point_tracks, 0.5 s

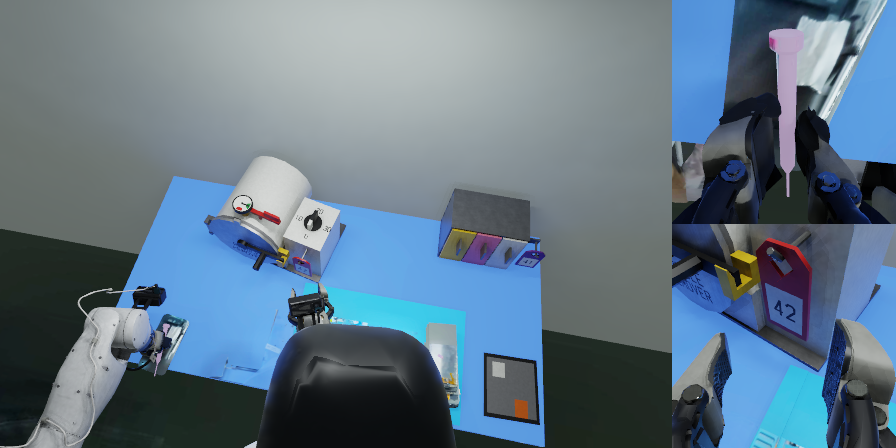R -71 156 1100, -21 -79 58, 98 -17 13, 58. L -431 297 1130, -1 37 93, 100 5 -1, 9. Camera 1167, 1 -48 -87
0: (315.6, 336.0, 1.030)
1: (290.3, 292.4, 1.095)
2: (322.4, 286.4, 1.104)
10: (141.6, 337.8, 1.018)
11: (166.3, 345.3, 1.130)
12: (154.5, 344.6, 1.130)

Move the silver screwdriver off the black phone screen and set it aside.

0: (315.7, 335.9, 1.030)
1: (290.3, 292.4, 1.095)
2: (322.6, 286.4, 1.105)
10: (182.7, 326.1, 1.017)
11: (202.7, 334.0, 1.129)
12: (194.9, 332.6, 1.130)
